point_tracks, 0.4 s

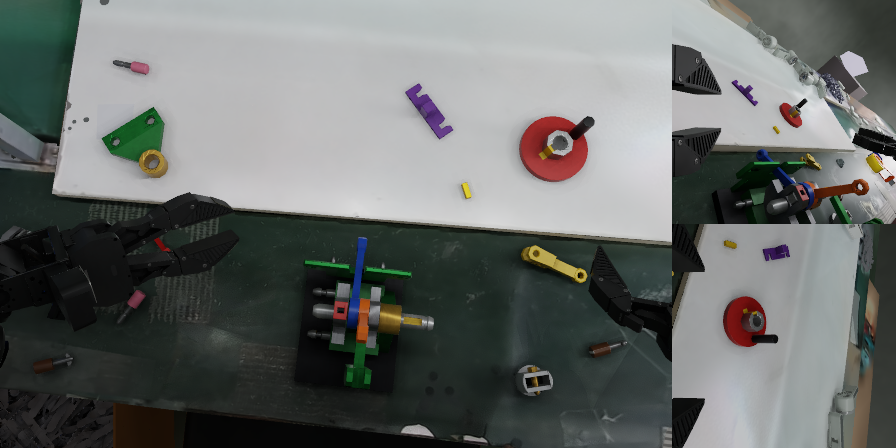R 358 13 788, -16 -66 73, 98 -19 4, 108. L -133 0 783, 87 -30 40, 9 89 45, 32. Camera 893, 0 -19 -98
0: (693.0, 311.8, 0.700)
1: (585.0, 245.8, 0.785)
2: (688.3, 224.9, 0.791)
10: (122.2, 256.1, 0.735)
11: (227.0, 243.5, 0.795)
12: (219.5, 204.1, 0.772)

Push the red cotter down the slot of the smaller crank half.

0: (693.0, 311.8, 0.700)
1: (584.9, 245.8, 0.785)
2: (688.4, 224.9, 0.791)
10: (116.9, 252.7, 0.717)
11: (214.0, 243.6, 0.801)
12: (216.3, 206.6, 0.771)
